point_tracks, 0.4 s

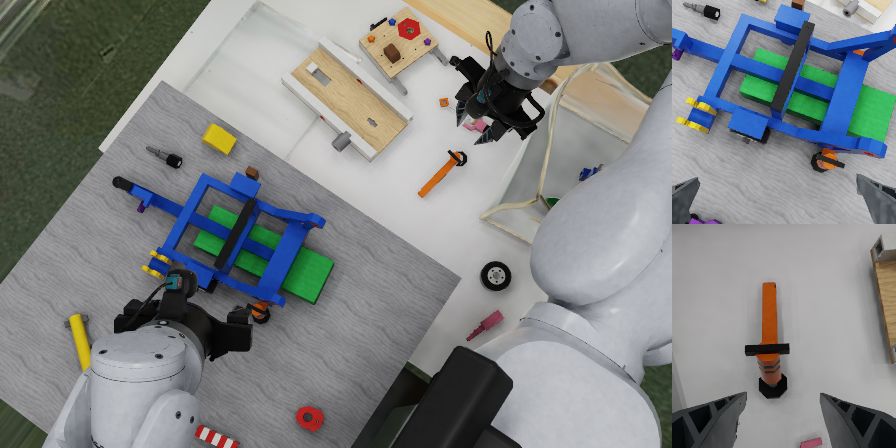R 200 -139 1204, -30 45 84, -64 -75 17, 36. L -155 100 921, 3 -20 98, 100 7 -2, 78. Camera 1240, 0 -23 -97
0: (508.6, 83.4, 1.102)
1: (482.2, 144.6, 1.199)
2: (457.3, 117.3, 1.208)
10: (177.4, 348.1, 0.803)
11: (243.8, 314.8, 0.920)
12: (158.4, 308.6, 0.922)

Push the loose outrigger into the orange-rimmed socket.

0: (505.9, 91.6, 1.115)
1: (481.9, 153.3, 1.210)
2: (456.0, 128.3, 1.219)
10: (177.7, 348.2, 0.803)
11: (244.0, 314.8, 0.920)
12: (158.6, 308.6, 0.922)
